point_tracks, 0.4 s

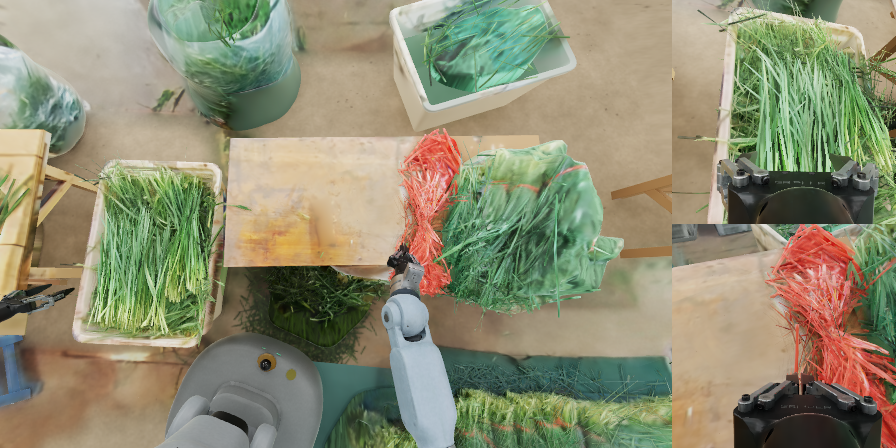R 211 65 949, 18 -49 85, 96 28 -4, 4. L -797 183 881, 26 -25 93, 97 7 -25, 89. Camera 1495, 0 -16 -99
0: (403.9, 268.4, 0.847)
1: (399.5, 243.7, 0.950)
2: (407.1, 245.9, 0.949)
10: (9.1, 308.1, 0.770)
11: (75.4, 289.2, 0.867)
12: (47.8, 284.7, 0.895)

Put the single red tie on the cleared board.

0: (396.0, 263.9, 0.848)
1: (393.2, 239.7, 0.950)
2: (399.5, 241.6, 0.950)
10: (9.1, 308.1, 0.770)
11: (75.6, 289.3, 0.867)
12: (47.6, 284.7, 0.895)
